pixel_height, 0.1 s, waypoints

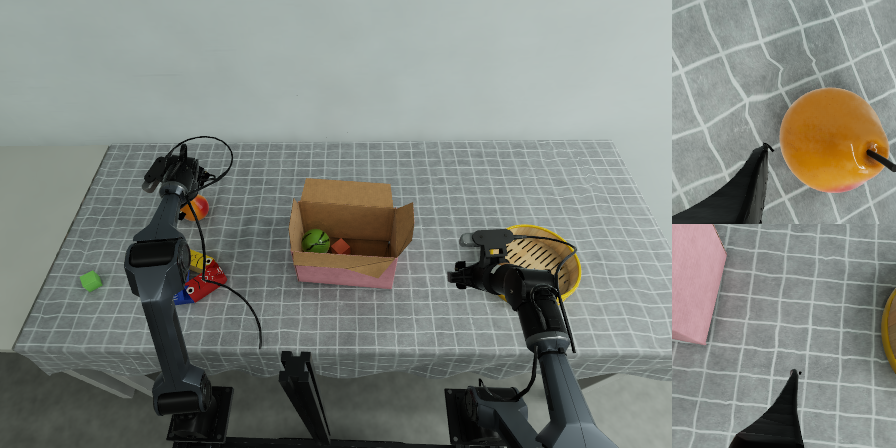R 272 752 395, -3 82 57, 100 0 5, 60. L -426 845 673, -27 91 32, 40 -20 89, 98. Camera 939, -2 82 57, 100 2 0

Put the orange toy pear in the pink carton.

R473270187500500500501 L191195104494526532501
